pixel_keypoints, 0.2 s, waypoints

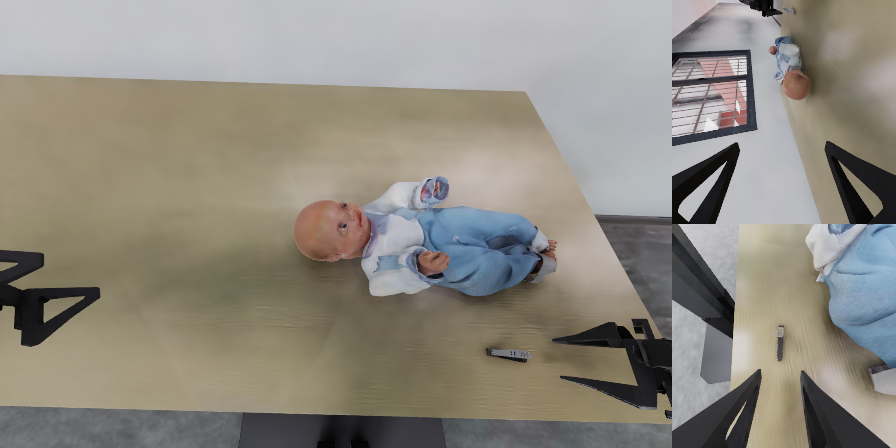R 332 195 367, -69 24 68, 18 -85 49, 45. L -299 63 279, 87 -26 42, -23 52 82, 99. Base. Camera 465, 1 -50 -87

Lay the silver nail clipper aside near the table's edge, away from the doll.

R863723496736746492723665499 L099658501 B500500500
